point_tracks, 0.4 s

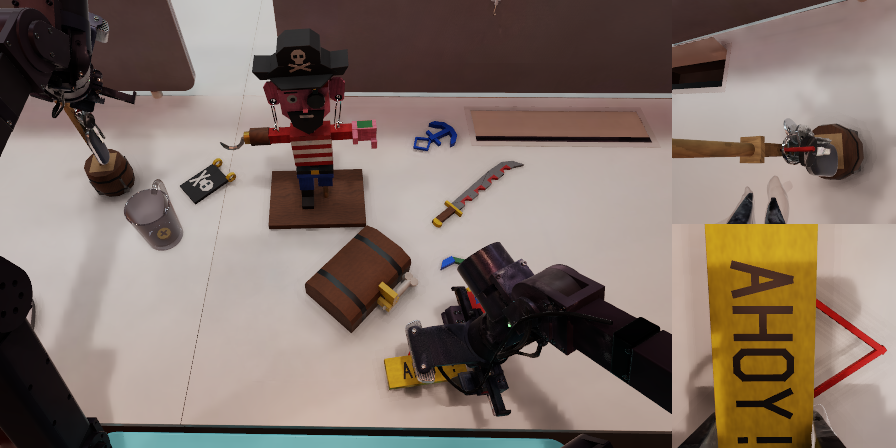R 170 204 640, -25 55 79, -15 -83 53, 41. L -398 -194 652, -48 -6 87, 85 18 49, 7. Camera 690, -1 -54 -84
0: (497.3, 334.5, 0.545)
1: (458.7, 385.2, 0.624)
2: (446.4, 342.9, 0.657)
10: (63.3, 73.9, 0.547)
11: (78.3, 96.2, 0.659)
12: (57.5, 90.2, 0.645)

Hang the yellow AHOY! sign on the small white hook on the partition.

0: (502.8, 330.9, 0.530)
1: (458.3, 368.9, 0.619)
2: (454.2, 354.9, 0.630)
10: (63.6, 74.0, 0.547)
11: (78.3, 96.2, 0.659)
12: (57.9, 90.3, 0.646)
